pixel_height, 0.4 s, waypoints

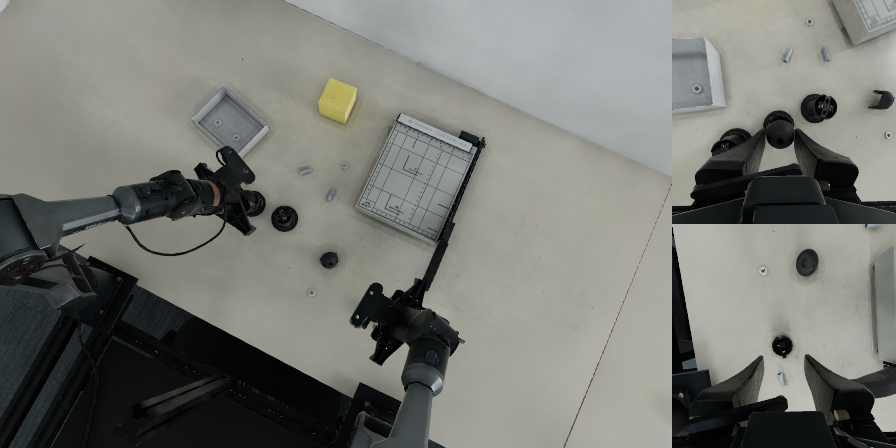R 94 1031 25, -22 96 14, 52 -1 85, 49. L -183 1041 253, 32 93 19, 62 -6 -78, 35. Camera 1101, 0 98 19, 100 0 0

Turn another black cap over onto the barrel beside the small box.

R384312051503500498501 L243200060499500500487
